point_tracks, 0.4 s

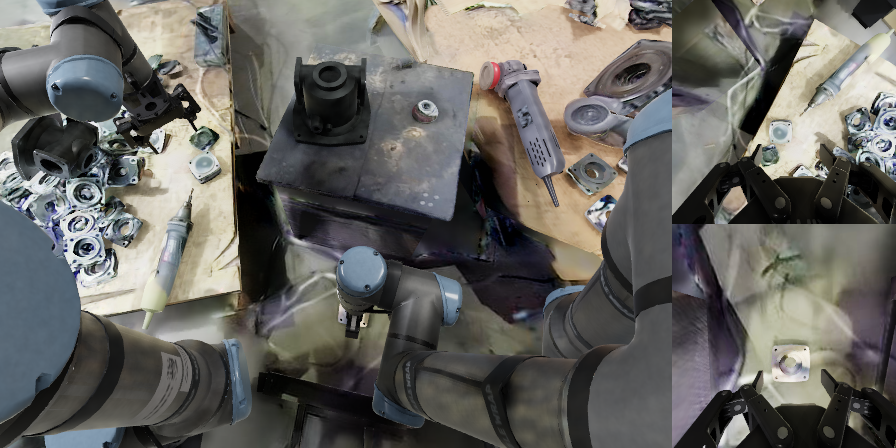R 46 192 806, 3 40 92, -17 91 -39, 88. L -335 -175 725, 3 40 92, -79 57 -22, 88. Camera 871, -2 -40 -92
0: (357.5, 295.8, 0.696)
1: (359.2, 284.0, 0.827)
2: (352.4, 330.2, 0.785)
10: (145.8, 98.8, 0.615)
11: (152.8, 153.9, 0.713)
12: (198.9, 127.5, 0.737)

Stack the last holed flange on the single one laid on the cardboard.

0: (356.8, 296.8, 0.703)
1: (358.5, 285.0, 0.834)
2: (351.9, 330.8, 0.793)
10: (145.8, 98.8, 0.615)
11: (152.8, 153.9, 0.713)
12: (198.8, 127.5, 0.737)
